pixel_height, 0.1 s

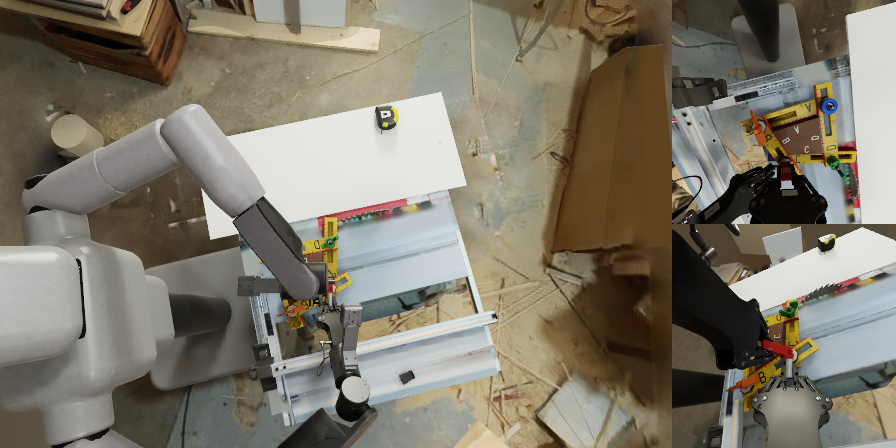R -15 1086 7, -19 64 74, 96 29 0, 11. L -46 1050 43, 7 100 0, -1 0 100, 16. Camera 1135, 0 98 19, 100 0 0

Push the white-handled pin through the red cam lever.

R331303050500500500489 L316288082500500494484
